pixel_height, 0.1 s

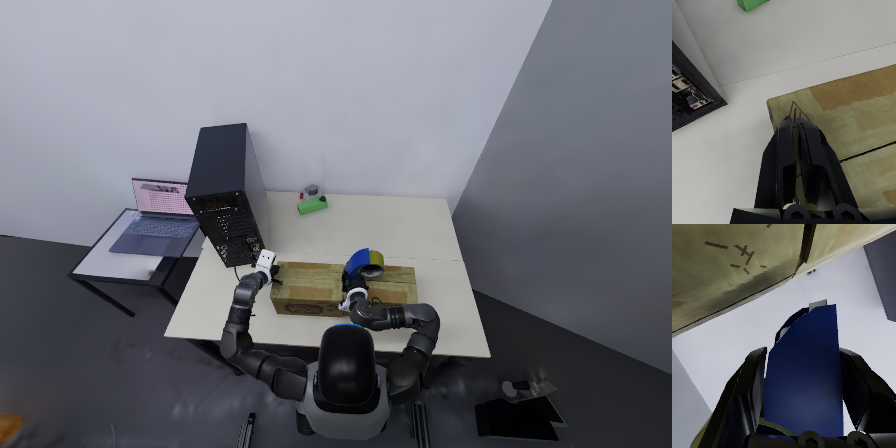R 48 835 468, -11 30 95, -91 -41 3, 45. L -222 872 514, 28 62 73, 94 -1 -35, 4. Camera 1055, -1 77 64, 100 1 0

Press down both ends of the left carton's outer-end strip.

R352274220500500500475 L275277196506497497499
